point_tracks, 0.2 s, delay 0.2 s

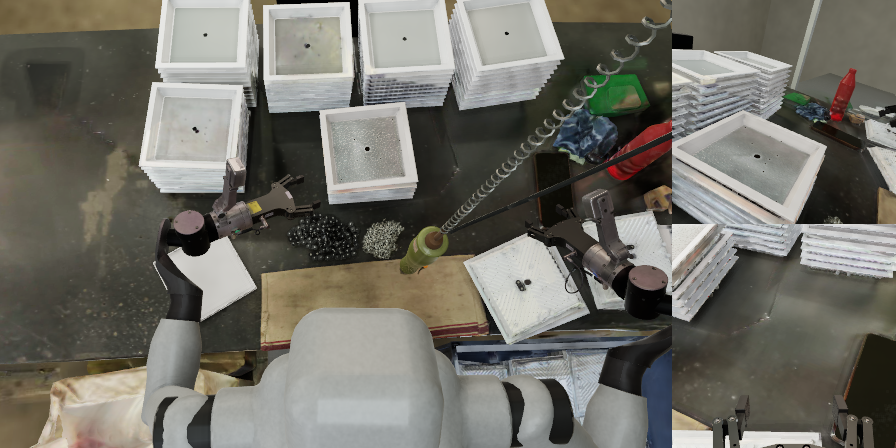R 441 -12 1099, -36 -52 77, 90 -40 15, 71. L -64 -68 1127, 87 -35 36, 49 71 -50, 71. Camera 1207, 0 -30 -96
0: (588.0, 250.2, 1.006)
1: (527.8, 226.9, 1.092)
2: (564.1, 209.7, 1.106)
10: (254.7, 211.4, 1.084)
11: (316.0, 207.2, 1.104)
12: (296.6, 178.4, 1.150)

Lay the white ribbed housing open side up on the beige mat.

10: (304.4, 186.8, 1.070)
11: (363.3, 201.0, 1.099)
12: (351.0, 165.6, 1.137)
